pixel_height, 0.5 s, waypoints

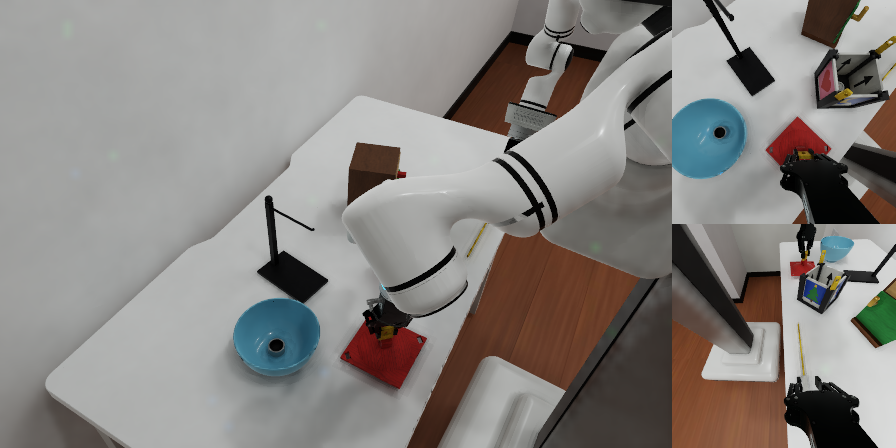R 390 745 903, -26 87 -42, -86 -1 51, 31. L 99 731 516, -3 99 15, 97 -1 24, 26. Camera 799, 1 68 73, 100 -1 0

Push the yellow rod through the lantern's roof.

R497197055500500500501 L393270192498485496474
